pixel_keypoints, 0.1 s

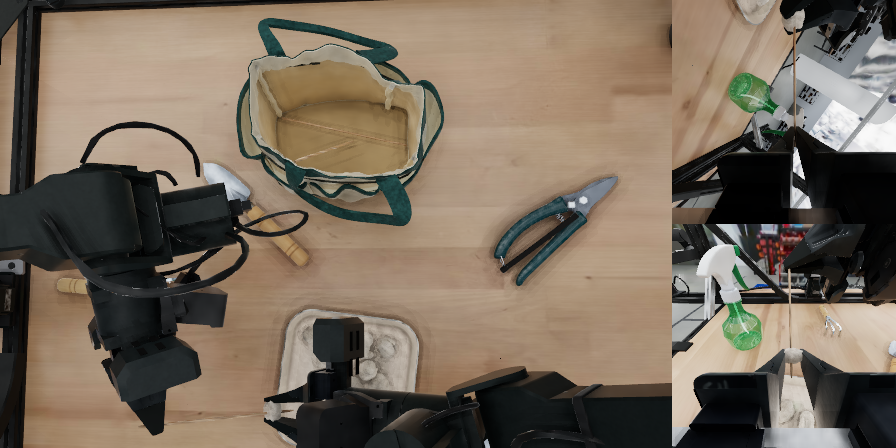R -60 187 609, -88 5 47, 0 -99 11, 15. L -166 179 548, 16 97 17, 48 7 -87, 1. Camera 706, -8 -12 -99

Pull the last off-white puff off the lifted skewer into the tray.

R562793511453797511453753510 L290606500320799504316789496
